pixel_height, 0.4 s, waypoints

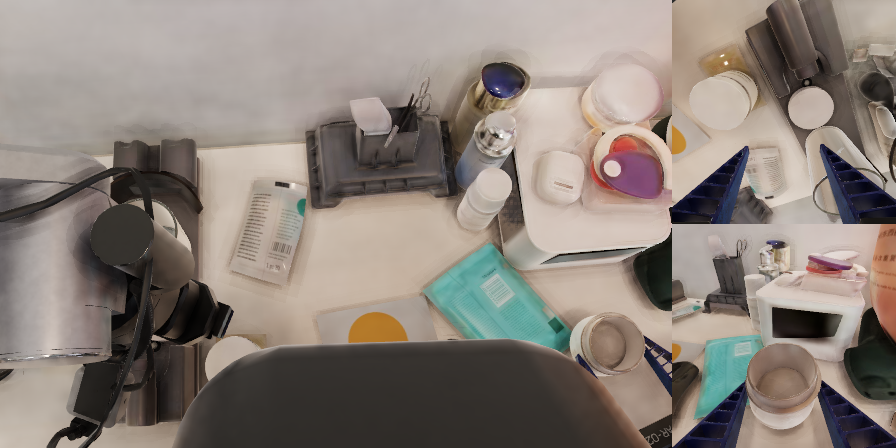R 293 681 54, -40 23 89, 91 0 41, 65. L -162 638 93, 0 100 -1, -94 0 35, 73. Camera 741, 0 96 27, 100 0 0

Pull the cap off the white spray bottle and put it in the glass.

R625354045496504498485 L191298121500500500499
